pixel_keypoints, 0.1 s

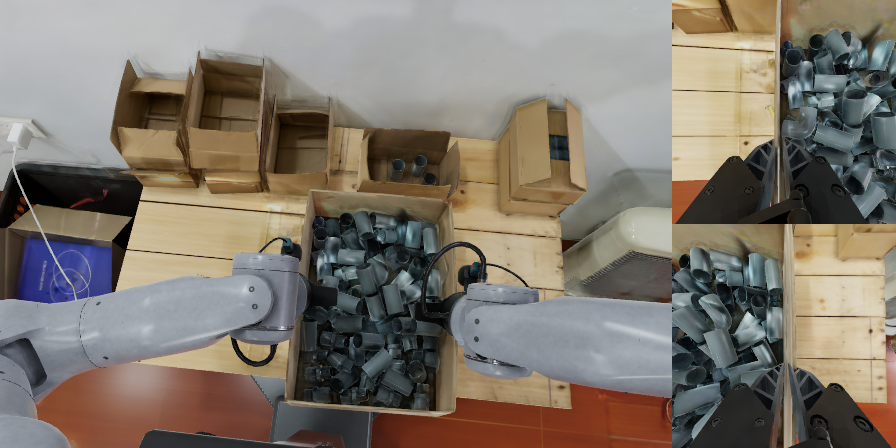R 185 143 787, 2 11 99, 100 9 -3, 4. L -61 120 803, 8 13 99, 100 5 -8, 5. Camera 942, 0 -35 -94

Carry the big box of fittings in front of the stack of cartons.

R648638499621627499632629499 L467608496483604497471602497
